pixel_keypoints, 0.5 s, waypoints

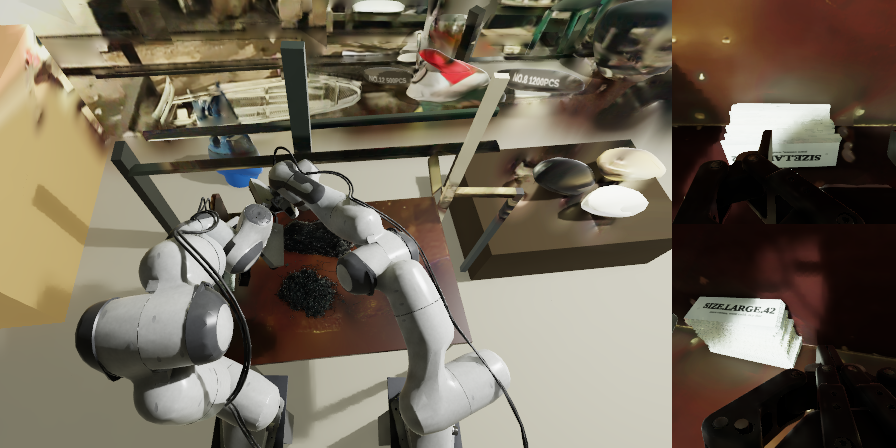R -330 29 1329, -74 65 18, -41 -65 64, 2. L -299 147 1219, -31 50 81, 8 86 -50, 87. Camera 1247, 1 -51 -86

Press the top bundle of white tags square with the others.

R443468496420505499419502494 L400541558405588557407541559
